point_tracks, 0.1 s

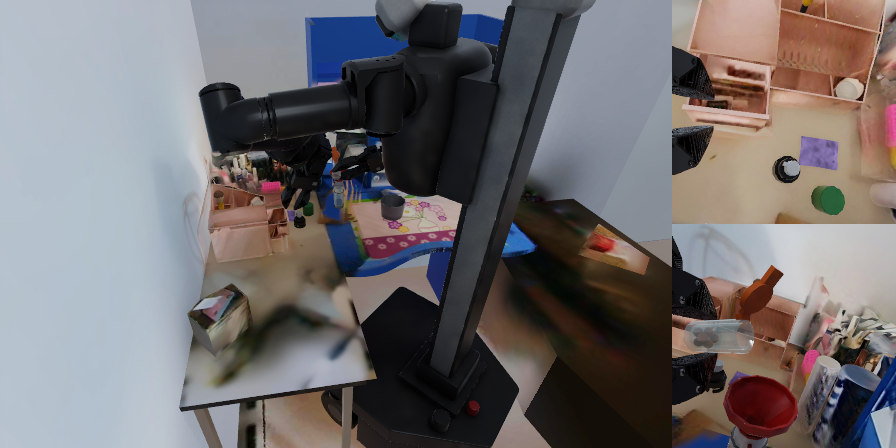R 2 -178 1303, -93 33 16, 31 49 82, 30. L -141 -55 1171, -38 59 71, 90 7 42, 23. Camera 795, 0 -81 -58
0: (369.0, 161.1, 1.285)
1: (334.4, 169.0, 1.283)
2: (338.8, 177.5, 1.324)
10: (303.2, 181.0, 1.086)
11: (297.5, 207.2, 1.180)
12: (284.5, 206.0, 1.162)

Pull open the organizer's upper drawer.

0: (369.1, 161.4, 1.286)
1: (335.8, 171.8, 1.297)
2: (337.6, 175.4, 1.313)
10: (303.2, 181.0, 1.086)
11: (297.7, 207.2, 1.181)
12: (284.3, 205.9, 1.162)
